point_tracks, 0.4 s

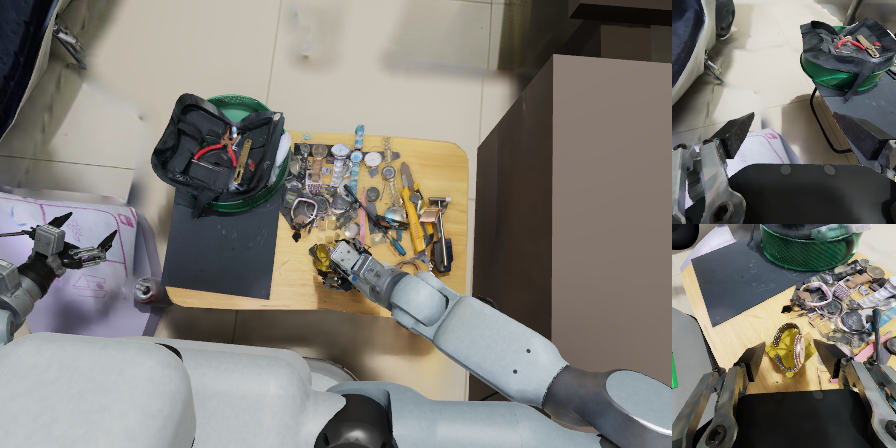R -18 68 1084, -53 -21 82, 57 -81 16, 69. L -494 -5 1031, 29 -61 74, 93 35 -8, 101. Camera 1120, 0 -19 -98
0: (359.4, 272.0, 0.986)
1: (315.5, 272.7, 1.077)
2: (339.2, 238.8, 1.092)
10: (53.2, 260.4, 0.942)
11: (121.3, 232.0, 1.026)
12: (68.1, 211.4, 1.036)

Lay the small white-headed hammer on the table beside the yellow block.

0: (371.5, 273.2, 0.941)
1: (326.1, 270.6, 1.034)
2: (351.0, 238.6, 1.047)
